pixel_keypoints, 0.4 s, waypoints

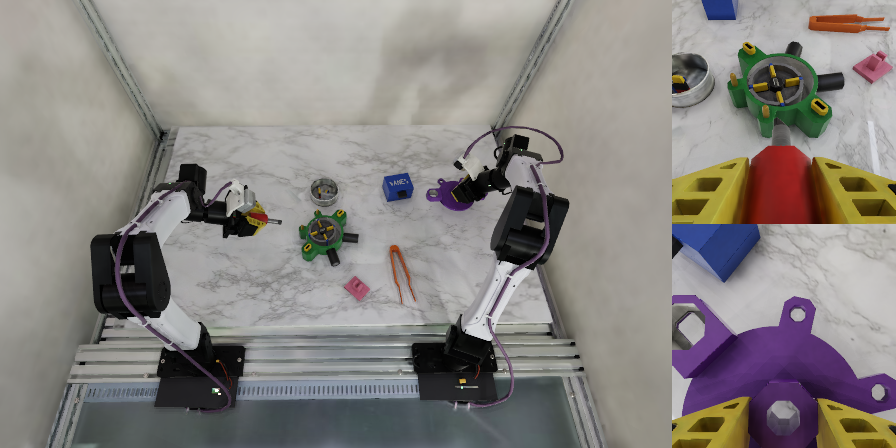R 354 -100 1064, -44 11 89, 67 -63 41, 32. L -187 -12 926, 86 13 48, 15 85 -51, 30. Camera 943, 1 -51 -86

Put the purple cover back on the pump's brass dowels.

R631418466596439472599432461 L378482499427497508426488491
